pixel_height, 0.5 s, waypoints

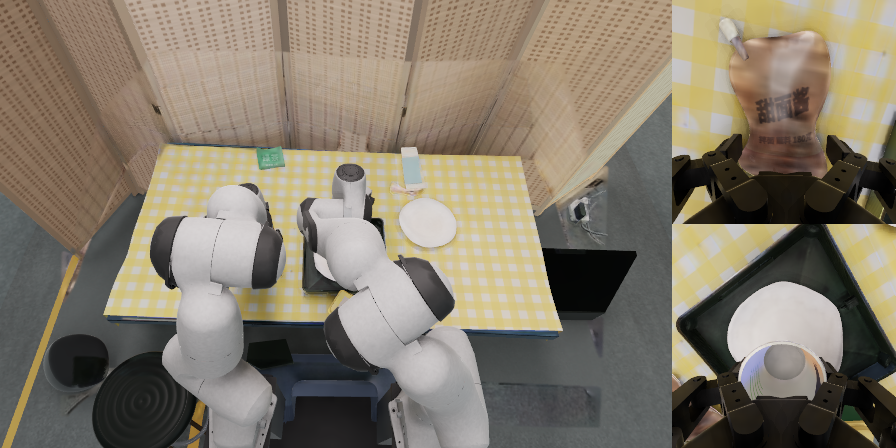R 56 1123 623, 0 100 1, 83 1 -56, 65. L -211 1206 615, 0 100 0, 99 0 16, 85. Camera 1255, 2 86 51, 100 -3 0

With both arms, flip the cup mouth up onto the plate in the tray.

R345238112500462500501 L262250049500500500501
